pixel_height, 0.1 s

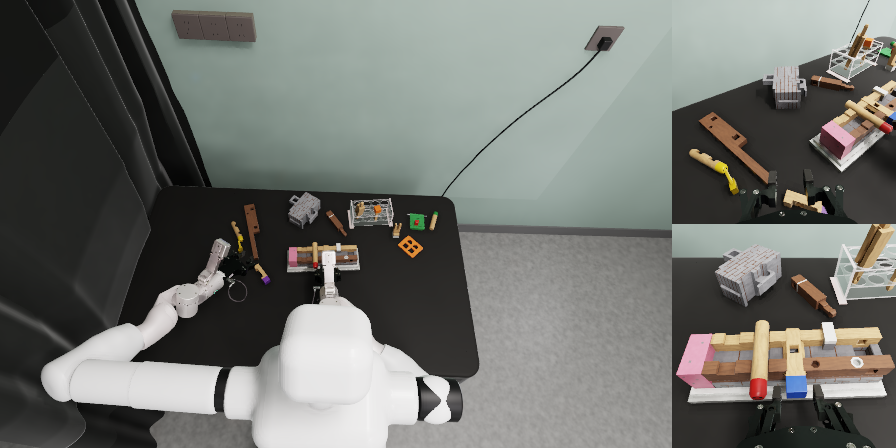R 3 1240 599, -4 52 85, 100 0 5, 32. L -265 1165 600, 48 42 77, 85 0 -53, 28. Camera 1309, 2 85 53, 100 -3 0

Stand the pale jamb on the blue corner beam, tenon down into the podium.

R327272077500500500501 L246257144500500500501
